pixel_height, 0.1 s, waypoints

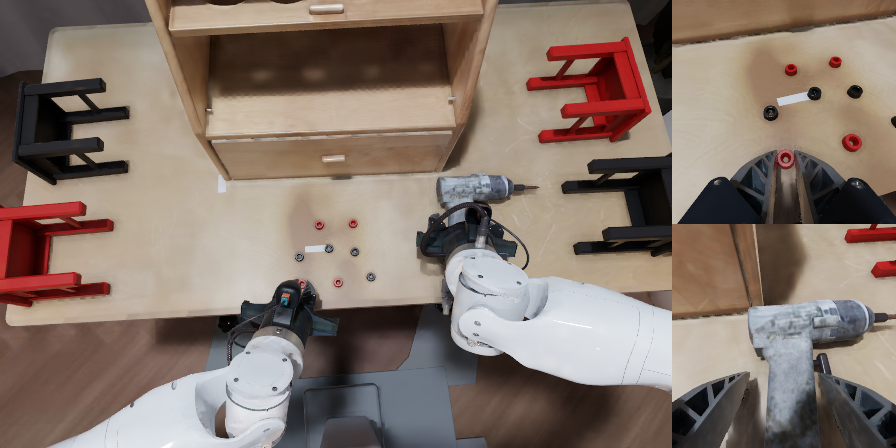R 201 746 232, 7 74 67, 99 -1 -10, 61. L -66 761 117, 14 74 65, 98 -1 -20, 14. Camera 771, -1 96 29, 100 1 0

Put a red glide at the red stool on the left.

R458224017498500499501 L300288009499500501491
